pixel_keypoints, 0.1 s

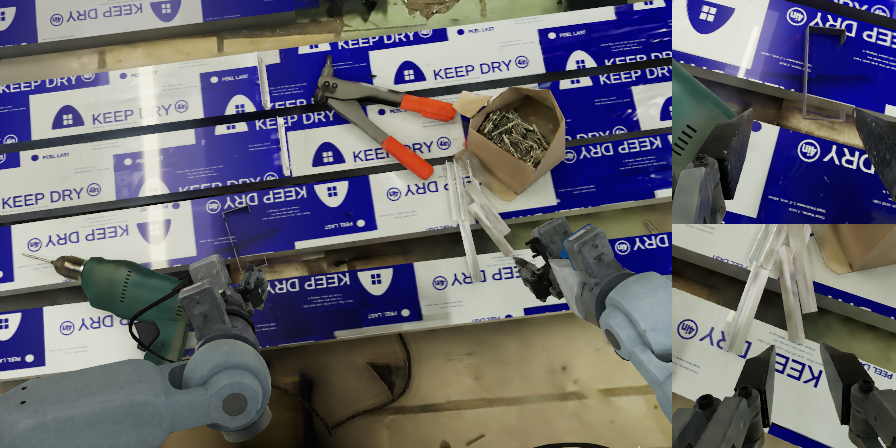R 270 44 1185, -23 -19 95, 86 -51 11, 31. L -153 71 1177, -12 -35 93, 92 -38 -2, 63. Camera 1331, 0 -22 -98

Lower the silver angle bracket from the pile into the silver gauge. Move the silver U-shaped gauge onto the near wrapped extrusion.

R720549515669547515694519516 L419640526438564522387587517
